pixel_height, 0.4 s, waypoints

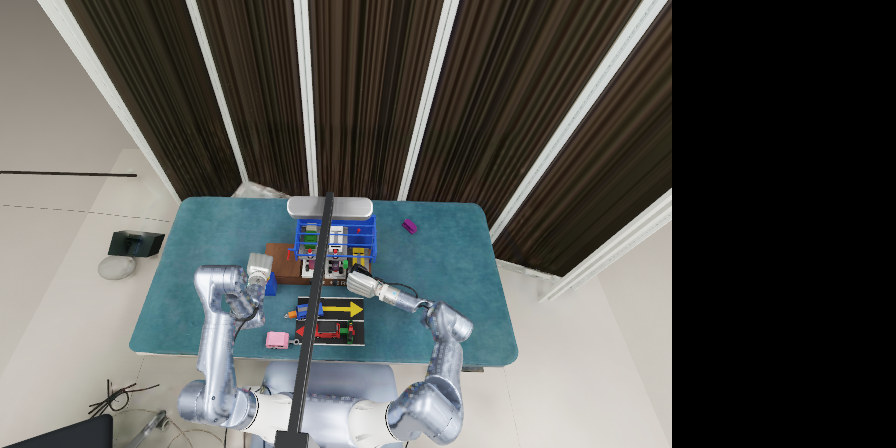R 87 1154 588, 2 71 70, -100 0 3, 11, tips -18 100 100, -38 112 129, -34 77 77, -48 82 64, -65 80 58. L -254 1162 563, 0 100 0, 4 0 100, 12, tips -6 102 109, 12 111 143, 13 82 72, 32 78 72, 49 80 66. Camera 1273, 0 82 57, 100 0 0

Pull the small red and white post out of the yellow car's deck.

R360271126500500500489t500500500 L266277112500500500488t500500500i500500500
